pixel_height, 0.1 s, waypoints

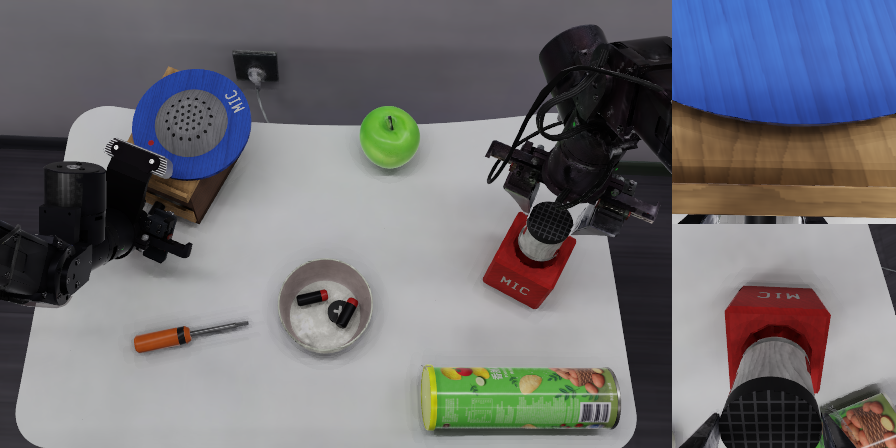R 247 712 354, 3 100 -1, 89 -3 -46, 48. L -215 837 419, 27 73 63, 92 0 -40, 35. Camera 865, 2 90 43, 100 -2 0

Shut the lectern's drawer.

R551221144501500500490 L154212027501500500501
